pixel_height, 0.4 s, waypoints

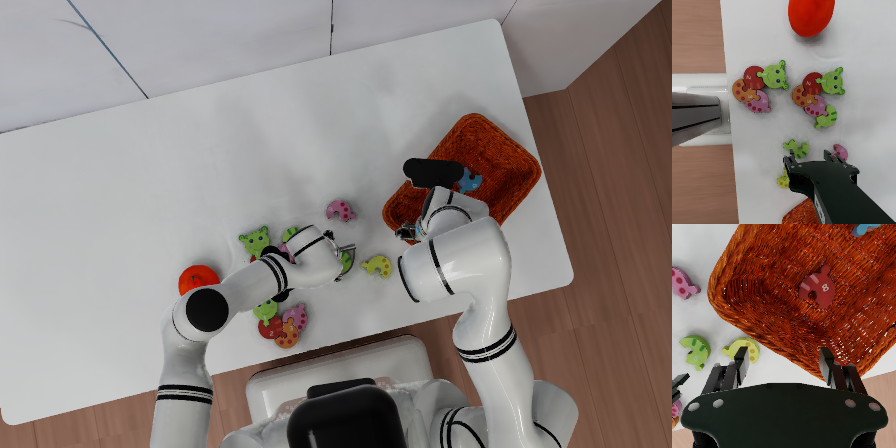R 165 1280 149, 0 100 1, 100 0 -9, 62. L -1 1357 120, 10 99 7, -20 -5 98, 63. Camera 1417, 0 99 13, 100 0 0

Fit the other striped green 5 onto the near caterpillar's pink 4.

R422237138499500500501 L341259051496467497501
